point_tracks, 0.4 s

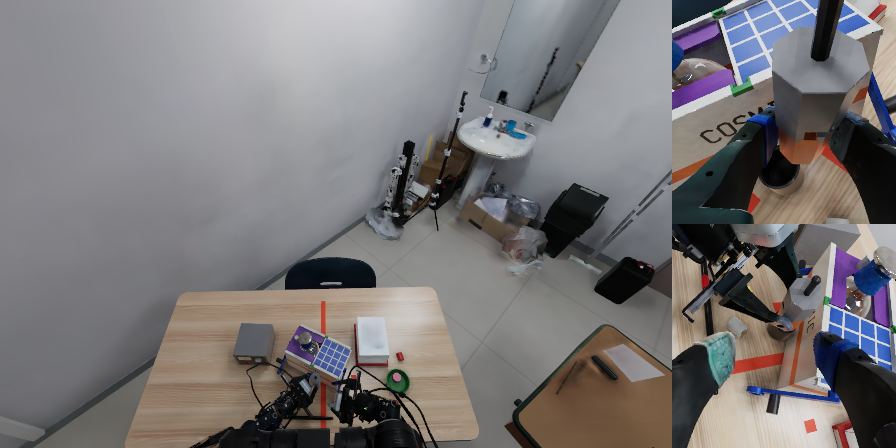R -10 529 923, -80 7 60, 21 -90 38, 49. L -76 538 1023, 64 -26 72, 66 67 -34, 30. Camera 1222, 2 -70 -71
0: (365.8, 406.0, 0.850)
1: (330.4, 406.8, 0.910)
2: (335.1, 382.0, 0.936)
10: (287.4, 404.6, 0.937)
11: (318.5, 386.4, 1.015)
12: (309.4, 374.1, 1.032)

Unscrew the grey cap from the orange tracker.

0: (365.8, 406.2, 0.850)
1: (330.2, 407.3, 0.909)
2: (335.2, 382.2, 0.936)
10: (291.3, 414.5, 0.907)
11: (322.4, 392.2, 0.981)
12: (319.3, 386.5, 0.986)
